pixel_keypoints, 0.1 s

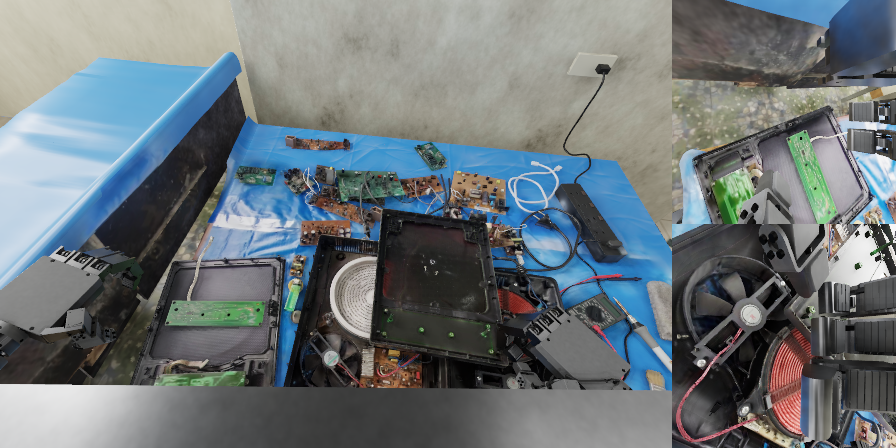R 338 259 615, -35 55 76, 3 82 -57, 0, tips -62 -84 119, -58 -90 114, -31 -92 92, -6 -90 64. L -409 151 580, 1 66 75, -18 -74 65, 78, tips -58 69 138, -74 156 130, -52 182 130, -11 105 32. Base. Camera 762, -1 -62 -78

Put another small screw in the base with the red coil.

R737685486679699490681716489t500500500i500500500m500500500r500500500 L234571500284588503269665497t500500500i500499500m500499500r500500500 B500500500
